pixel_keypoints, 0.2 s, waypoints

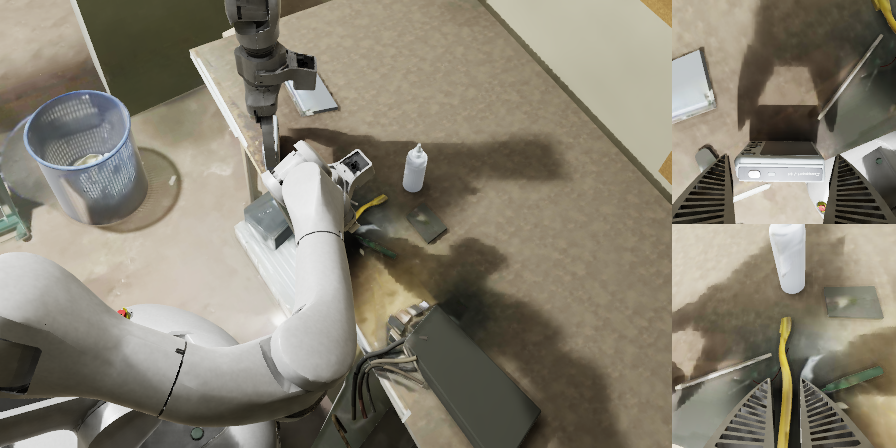R 20 -11 1317, 22 18 96, 64 71 -28, 29. L -129 -171 1388, 0 54 84, 6 84 -54, 118. Camera 1127, 1 -54 -84

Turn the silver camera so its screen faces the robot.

R499461480503466482523496482 L431309500436413499435330501
